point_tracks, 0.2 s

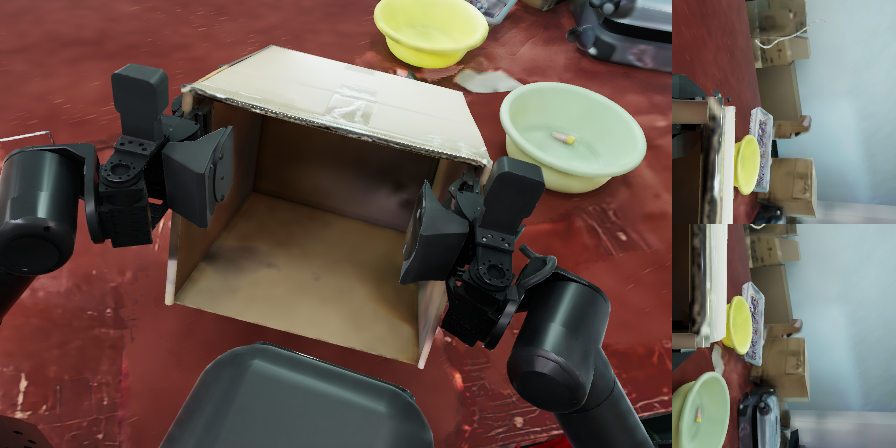R 186 -67 718, 19 -69 70, 97 25 -2, 8. L -182 -163 738, 19 -68 71, 97 23 -4, 13. Camera 910, 9 -65 -76
0: (476.5, 237.5, 0.634)
1: (467.1, 170.7, 0.719)
2: (488.2, 176.1, 0.718)
10: (165.0, 156.0, 0.653)
11: (213.2, 106.0, 0.737)
12: (190.0, 100.7, 0.739)

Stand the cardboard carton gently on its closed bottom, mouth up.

0: (489.4, 224.5, 0.621)
1: (481.6, 160.9, 0.708)
2: (496.6, 164.9, 0.707)
10: (168.8, 141.7, 0.640)
11: (212.9, 93.6, 0.726)
12: (198.5, 90.4, 0.727)
